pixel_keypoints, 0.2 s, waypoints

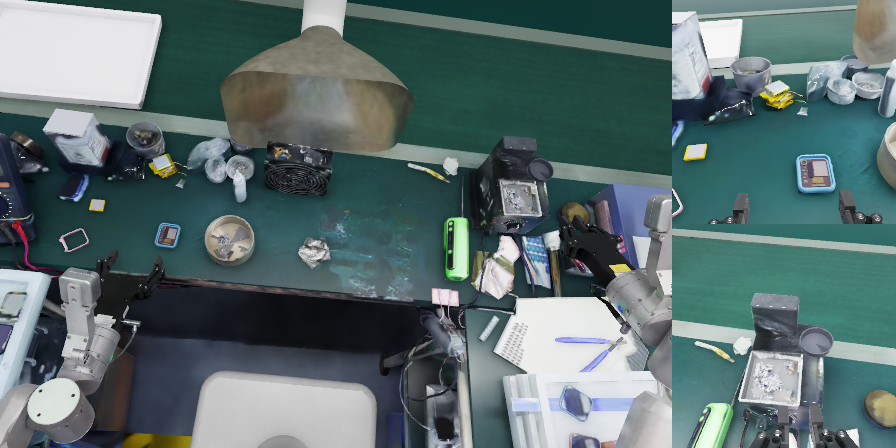R 383 1 746, -15 -62 77, 99 -7 13, 16. L -344 64 789, 8 -74 67, 99 16 5, 70. Camera 847, 11 -36 -93

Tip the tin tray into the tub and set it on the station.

R772572519721495517739494515 L264653484322566485266553485
